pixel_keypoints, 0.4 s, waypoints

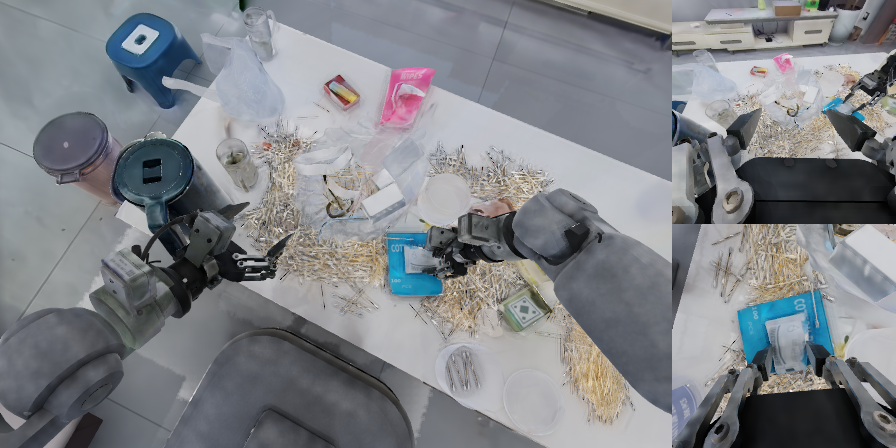R 196 78 720, -34 25 90, 10 -95 30, 49. L -107 -6 524, 51 -47 72, 80 56 -19, 88. Camera 753, 0 -30 -95

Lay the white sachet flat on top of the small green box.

R643541417599561442601544424
